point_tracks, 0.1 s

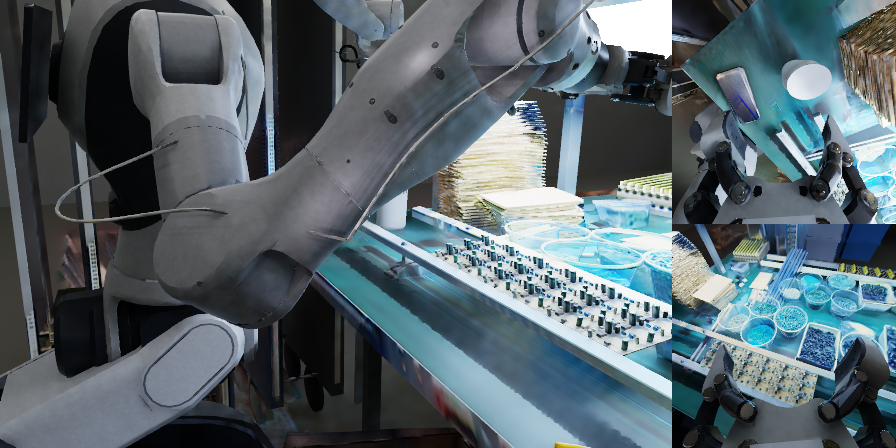R 321 -147 663, 73 9 67, 65 18 -74, 126. L 96 -207 1347, 4 87 49, 99 4 -16, 97. Camera 334, 0 -97 -23
0: (575.8, 62.2, 0.582)
1: (564.6, 90.5, 0.717)
2: (698.8, 92.7, 0.609)
10: (378.2, 79.4, 1.288)
11: (405.0, 132.5, 1.338)
12: (352.9, 131.8, 1.357)

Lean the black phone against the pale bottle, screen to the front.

10: (362.4, 79.3, 1.294)
11: (389.7, 133.1, 1.338)
12: (337.4, 133.1, 1.352)
